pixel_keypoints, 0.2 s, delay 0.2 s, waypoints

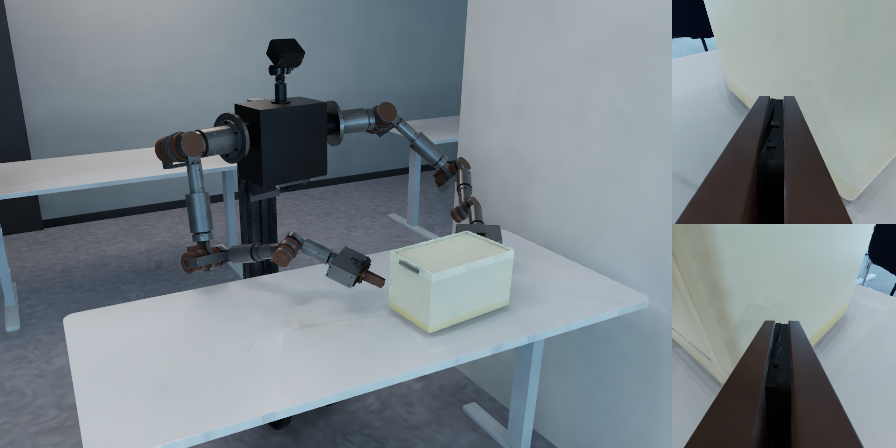R 127 169 1791, 89 42 -17, -32 31 -89, 0. L 464 110 1966, -10 64 -76, -99 -3 10, 0. Base. Camera 869, 0 -94 -34

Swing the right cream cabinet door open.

R508553519543579512540583513 L642514502642550502648551502 B500500499
